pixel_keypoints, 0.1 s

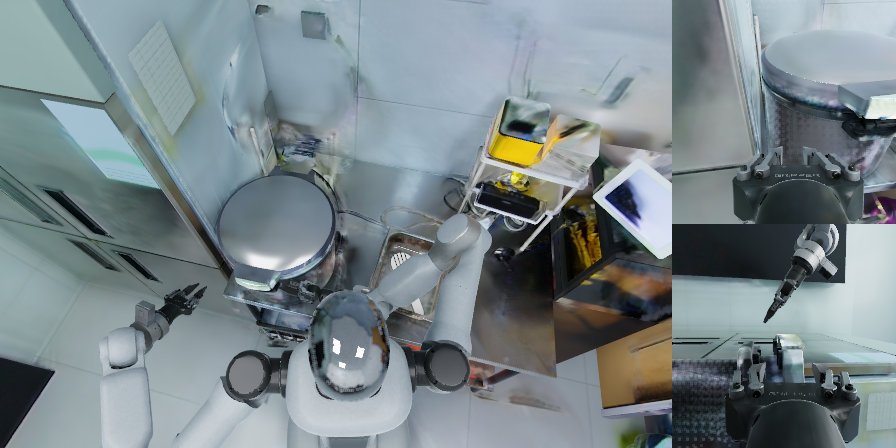R -168 190 1140, -97 -25 1, 11 -48 -87, 62. L -428 198 1165, 32 -38 87, 93 31 -21, 28. Camera 1374, -2 -52 -85

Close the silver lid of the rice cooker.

R487607499449600503449586496 L339626500373598499358588501
